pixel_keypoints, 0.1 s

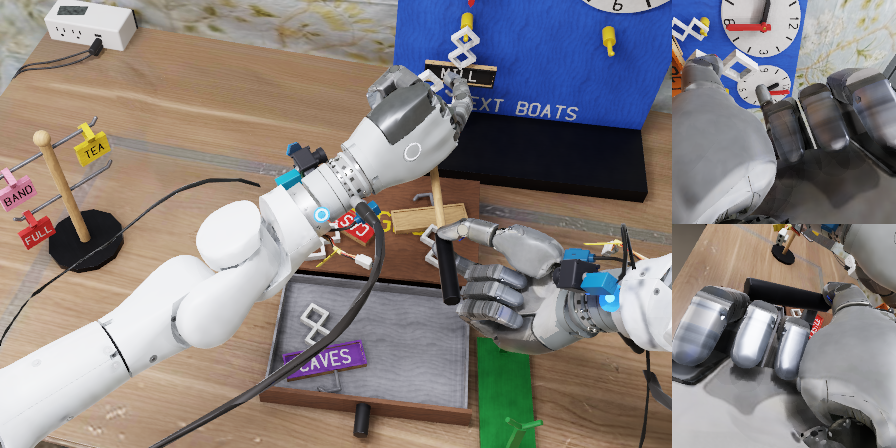R 107 15 778, -88 -41 25, 8 -65 -75, 13, tips -39 -149 231, -39 -171 232, -15 -140 134, 6 -140 130, 26 -146 123. L 100 -149 874, 11 -67 73, 73 -44 -52, 42, tips -44 146 226, -45 200 227, -16 156 126, 5 157 121, 24 162 112. Camera 883, 0 -60 -80

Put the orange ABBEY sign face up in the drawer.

R719599500604532494608512506t500500500i500500500r500500500 L585392506608276506569316504i500500500
